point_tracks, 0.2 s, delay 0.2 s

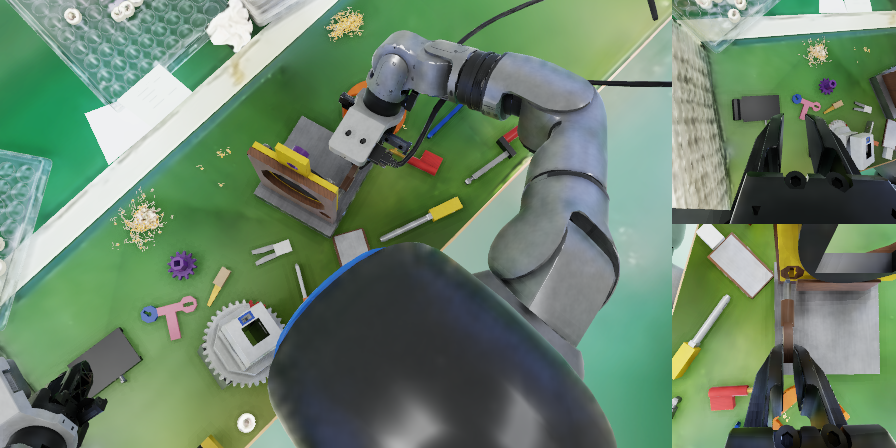R 33 -89 731, -24 60 76, -86 -49 12, 8. L -285 164 567, -14 -37 92, 83 -56 -10, 20. Camera 765, 0 -19 -98
0: (385.8, 93.0, 0.639)
1: (367.9, 165.6, 0.729)
2: (350.8, 156.2, 0.732)
10: (30.5, 461.3, 0.457)
11: (88.7, 364.8, 0.565)
12: (60.2, 384.2, 0.569)

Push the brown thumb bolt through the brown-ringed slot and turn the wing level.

0: (384.9, 94.1, 0.640)
1: (362.4, 164.6, 0.730)
2: (350.0, 157.7, 0.732)
10: (30.3, 461.4, 0.457)
11: (88.3, 365.1, 0.565)
12: (60.0, 384.3, 0.569)
